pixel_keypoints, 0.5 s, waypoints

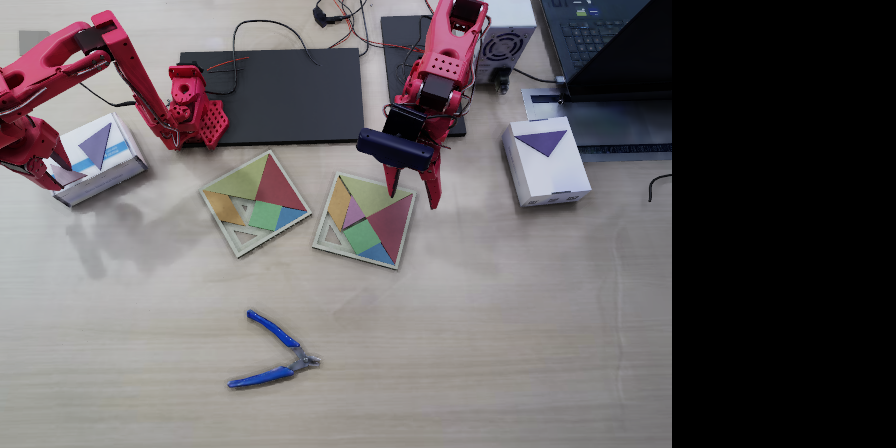R -388 -69 598, 0 33 94, 29 -90 32, 26. L 96 -42 597, -13 67 73, -92 -36 16, 53. Camera 622, 1 -34 -94

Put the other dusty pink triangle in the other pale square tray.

R161357493228445497219410492 L592348501542441500593470500
